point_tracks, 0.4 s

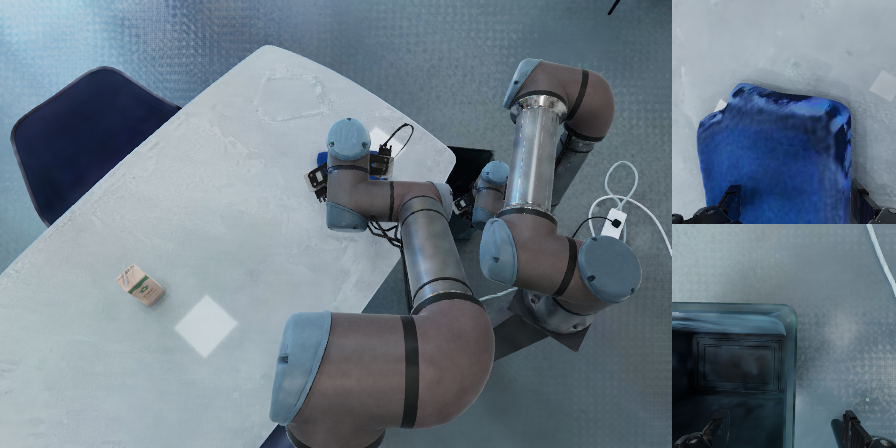R 463 -41 1640, 1 34 94, -9 94 -34, 87. L 35 -101 1124, 4 15 99, -14 98 -14, 88. Camera 1740, 0 -41 -91
0: (479.3, 198.6, 1.527)
1: (469.6, 197.9, 1.658)
2: (469.7, 226.7, 1.621)
10: (350.5, 167.9, 1.006)
11: (347.9, 203.4, 1.116)
12: (353.9, 159.7, 1.132)

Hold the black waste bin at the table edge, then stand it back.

0: (479.3, 198.1, 1.526)
1: (469.6, 206.2, 1.646)
2: (469.6, 217.1, 1.632)
10: (350.7, 168.2, 1.006)
11: (349.7, 191.6, 1.121)
12: (352.5, 171.3, 1.128)
